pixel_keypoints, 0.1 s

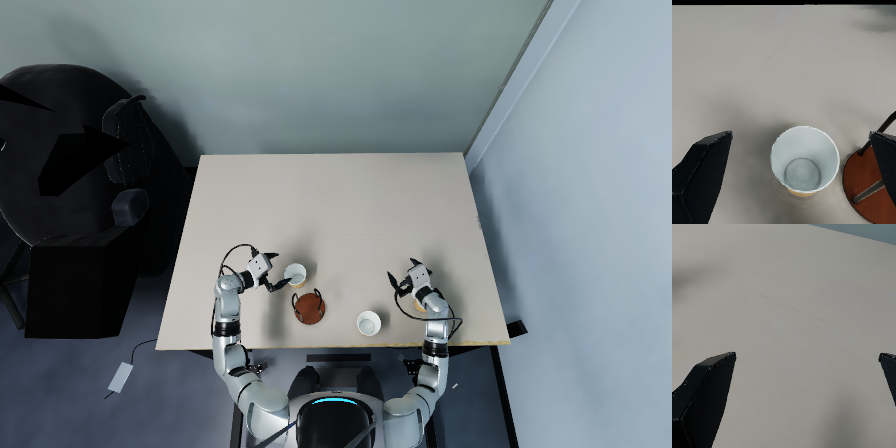R 204 136 971, -45 -58 67, 87 -46 18, 82. L -161 129 922, 75 -22 63, 52 78 -35, 82. Camera 1053, -1 -46 -89

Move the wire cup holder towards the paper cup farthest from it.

L410596481453608488441563492
